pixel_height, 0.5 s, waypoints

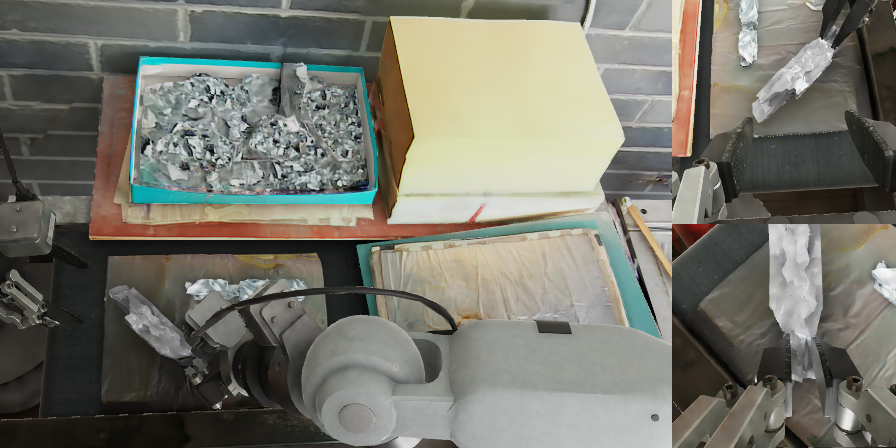R -28 822 325, -44 83 35, 64 2 77, 17. L -142 753 359, 57 82 6, 10 0 -99, 59. Camera 866, 13 84 52, 99 -15 0

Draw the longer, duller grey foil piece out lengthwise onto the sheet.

R225343047502458500483 L099309097500499500501
